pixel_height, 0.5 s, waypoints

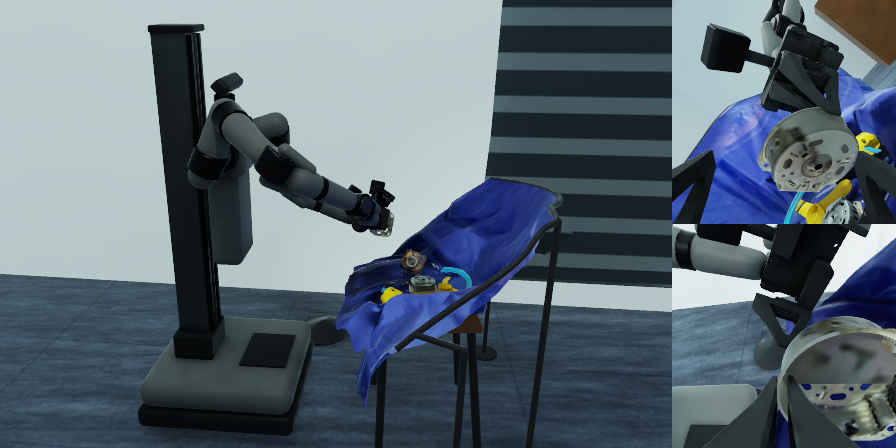R 100 644 1798, -4 45 89, 98 20 -6, 6. L 128 634 1865, -3 -22 -97, -57 81 -17, 89. Camera 830, 0 34 94, 100 0 0

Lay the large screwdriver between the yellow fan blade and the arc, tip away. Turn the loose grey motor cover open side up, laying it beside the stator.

R370224172484494496494 L374202215510499501501
